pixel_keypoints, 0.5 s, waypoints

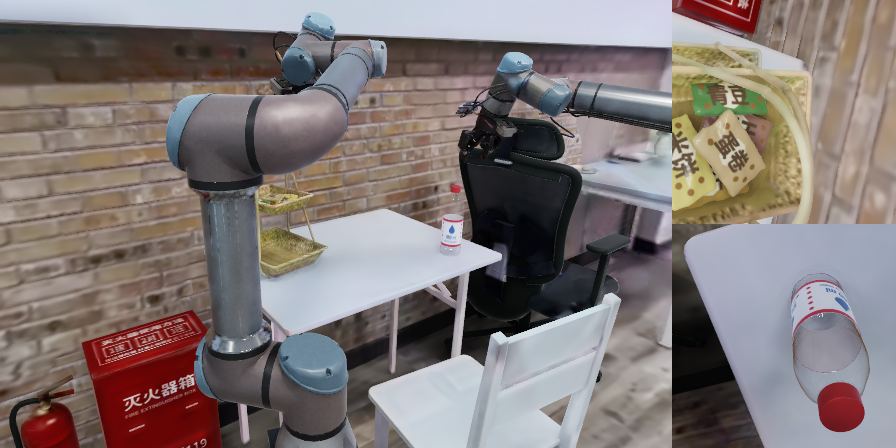R 419 -202 1365, -14 68 72, -95 10 -29, 65. L -140 -267 1245, -33 61 72, -63 -71 31, 45. Camera 1355, 0 -94 -34

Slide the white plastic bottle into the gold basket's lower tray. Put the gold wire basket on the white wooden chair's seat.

R635389528631433525611435527 L451336540435375537445394539
